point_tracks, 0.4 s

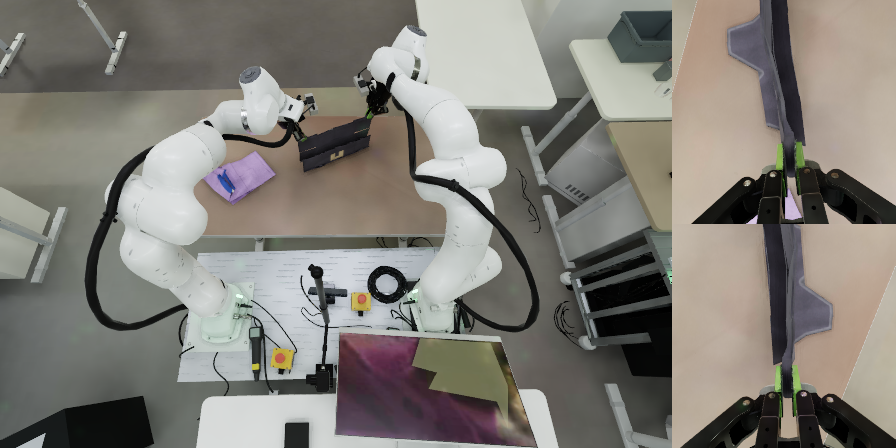R 130 -428 1229, -34 44 83, -39 -87 31, 12. L -126 -327 1182, 33 25 91, 39 84 -37, 12. Camera 1150, 0 -41 -91
0: (383.5, 90.0, 1.129)
1: (371.1, 117.5, 1.224)
2: (367.7, 111.4, 1.234)
10: (287.6, 119.2, 1.073)
11: (303.9, 140.1, 1.176)
12: (301.0, 133.9, 1.188)

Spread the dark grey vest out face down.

0: (398.3, 65.5, 1.076)
1: (381.9, 92.4, 1.177)
2: (380.0, 88.0, 1.182)
10: (294.1, 87.3, 1.031)
11: (309.6, 111.4, 1.136)
12: (307.9, 107.4, 1.144)
